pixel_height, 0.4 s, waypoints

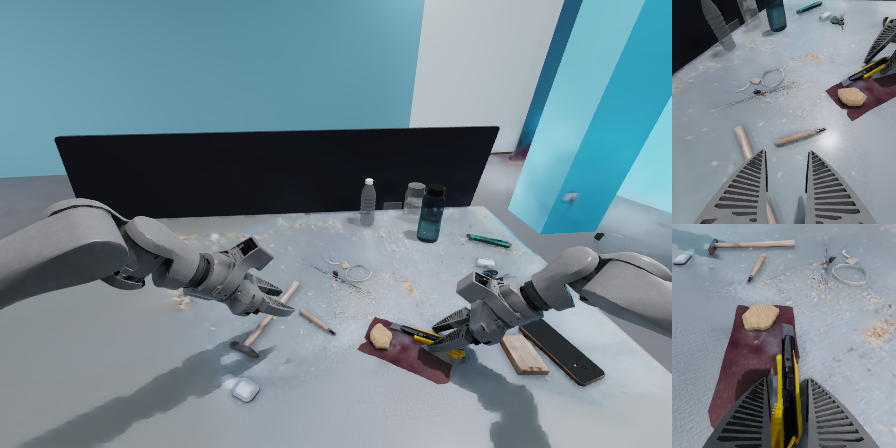R 243 584 433, -52 82 25, 44 0 90, 49. L -130 480 455, 42 78 46, 59 16 -79, 53. Base. Camera 607, 0 51 86, 100 1 0

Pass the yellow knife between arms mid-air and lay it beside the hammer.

R436338022500501500494 L283301128500500500501 B500500500
